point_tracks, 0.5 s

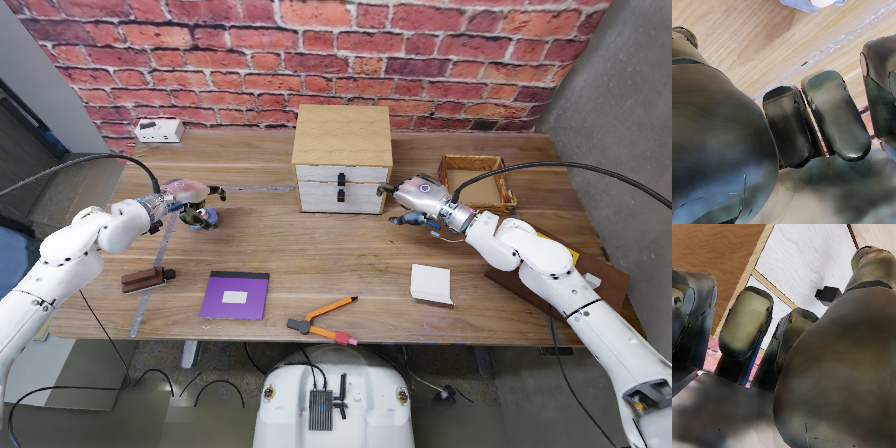R 131 -41 813, -60 24 76, 40 92 2, 57, tips 38 -129 243, 39 -199 244, 32 -140 150, 53 -143 143, 67 -149 120. L -323 -25 873, 28 43 86, 4 -90 44, 74, tips -15 126 242, -16 215 239, 4 149 142, 22 154 133, 41 162 118. Camera 833, 0 -52 -85
0: (427.9, 192.2, 0.721)
1: (382.5, 193.1, 0.812)
2: (394.7, 221.6, 0.813)
3: (0.038, -0.129, 0.243)
4: (0.039, -0.199, 0.244)
5: (0.032, -0.140, 0.150)
6: (0.053, -0.143, 0.143)
7: (0.067, -0.149, 0.120)
10: (185.1, 191.3, 0.771)
11: (218.9, 199.4, 0.894)
12: (211.8, 230.6, 0.853)
13: (-0.015, 0.126, 0.242)
14: (-0.016, 0.215, 0.239)
15: (0.004, 0.149, 0.142)
16: (0.022, 0.154, 0.133)
17: (0.041, 0.162, 0.118)

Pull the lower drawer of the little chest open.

0: (392.3, 191.3, 0.701)
1: (363.9, 197.4, 0.814)
2: (383.3, 215.0, 0.816)
3: (0.040, -0.133, 0.242)
4: (0.040, -0.192, 0.243)
10: (202.7, 192.3, 0.784)
11: (212.0, 202.3, 0.910)
12: (201.8, 231.6, 0.863)
